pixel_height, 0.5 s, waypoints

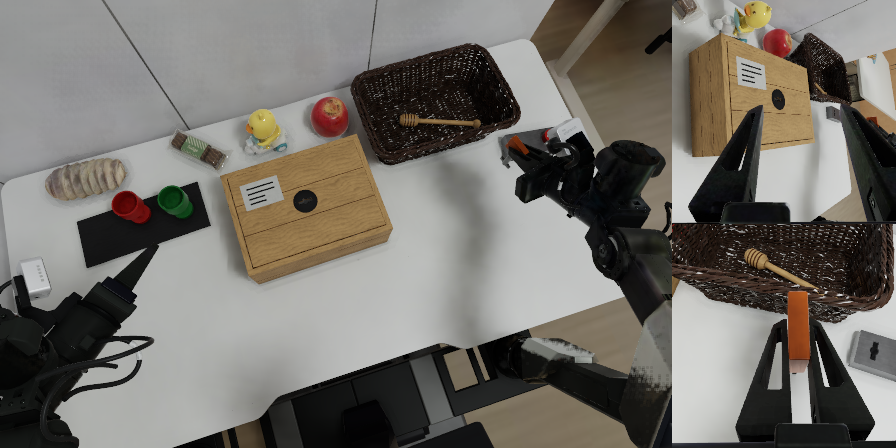R 298 666 317, -44 47 77, 87 0 49, 10. L -246 560 116, 37 38 85, 59 -80 10, 45. Camera 855, 0 96 27, 100 0 0

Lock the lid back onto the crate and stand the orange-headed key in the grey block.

R533127118498539500490 L146256295500500500501
